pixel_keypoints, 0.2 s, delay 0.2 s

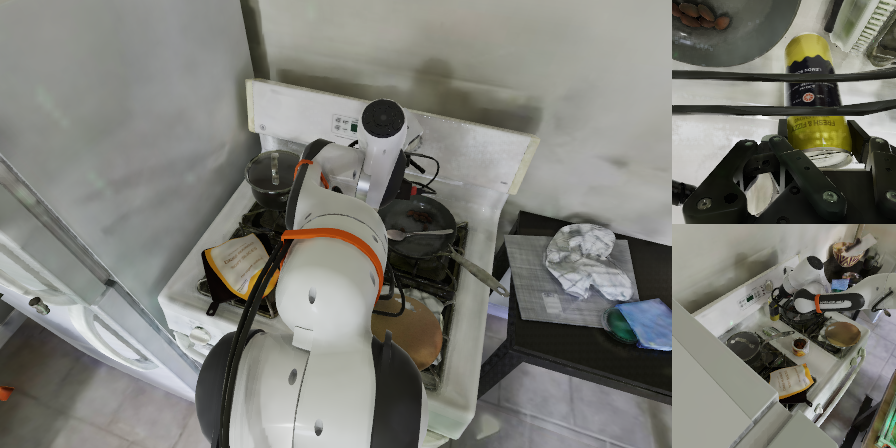R 107 -147 917, 10 6 99, -98 -15 11, 57. Camera 816, 0 -62 -79

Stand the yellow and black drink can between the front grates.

R540416347548436370532432366
